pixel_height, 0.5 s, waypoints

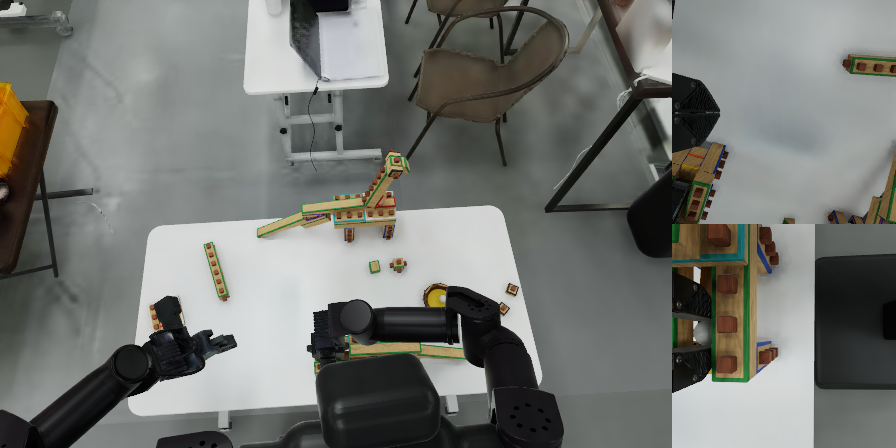R -37 1349 272, 0 100 0, -100 0 -7, 23. L -280 1231 282, 34 89 29, 82 -44 37, 0. Camera 1464, -1 89 45, 100 1 0

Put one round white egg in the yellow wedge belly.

R329356114500499501511 L231343232500500500500
